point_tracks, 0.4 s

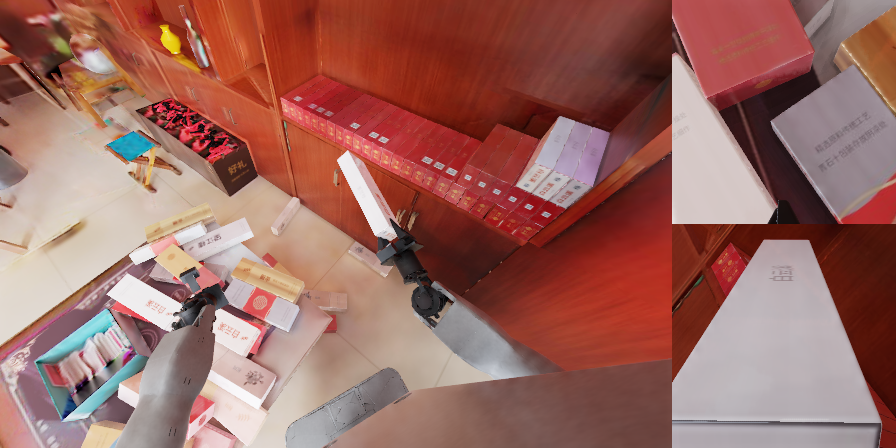R 134 8 683, -39 -80 46, 71 -58 -41, 41. L -389 224 789, -32 5 95, 84 -45 31, 0. Base. Head -26 55. Camera 998, 0 -57 -82
0: (409.3, 266.3, 0.627)
1: (377.2, 233.4, 0.695)
2: (395.1, 220.4, 0.670)
10: (203.6, 306.3, 0.676)
11: (213.4, 294.6, 0.792)
12: (207.0, 298.1, 0.786)
base: (0.000, 0.000, 0.000)
head: (-0.455, 0.964)

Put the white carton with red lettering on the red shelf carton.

0: (422.3, 252.3, 0.610)
1: (399.9, 213.2, 0.672)
2: (406.9, 209.6, 0.665)
10: (204.4, 306.2, 0.676)
11: (214.3, 294.4, 0.793)
12: (207.9, 297.9, 0.787)
head: (-0.455, 0.965)
